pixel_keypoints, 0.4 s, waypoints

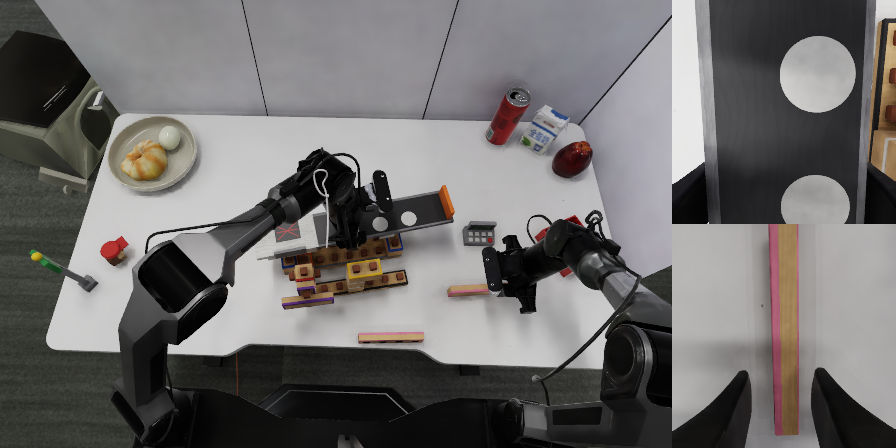R 320 119 821, -16 42 89, -6 -91 41, 29. L 29 3 815, 18 34 92, 19 91 -37, 70. Camera 859, -1 -42 -91

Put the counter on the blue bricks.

R696560500663610498658570501 L510474502523529508518494491
